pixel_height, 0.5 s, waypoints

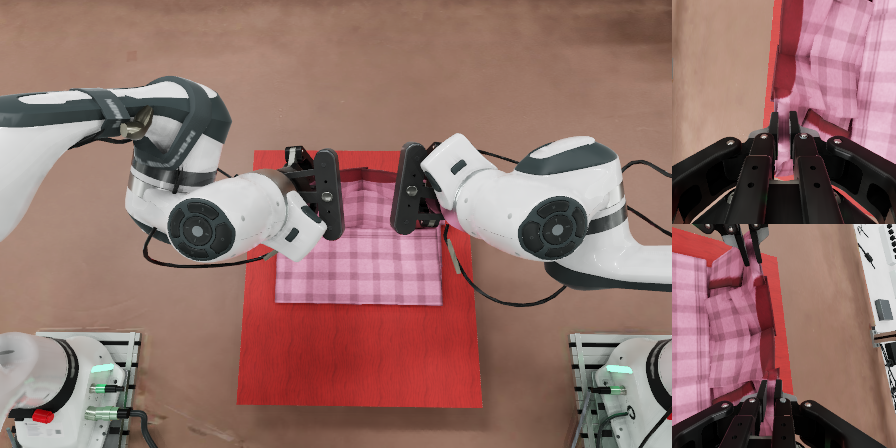R 116 792 351, -29 80 52, 13 -51 85, 11. L -45 798 348, 32 80 50, 9 50 -86, 11. Camera 1033, -2 95 32, 100 2 0

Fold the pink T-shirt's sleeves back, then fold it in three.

R424245247536493502489 L303246246537506497489
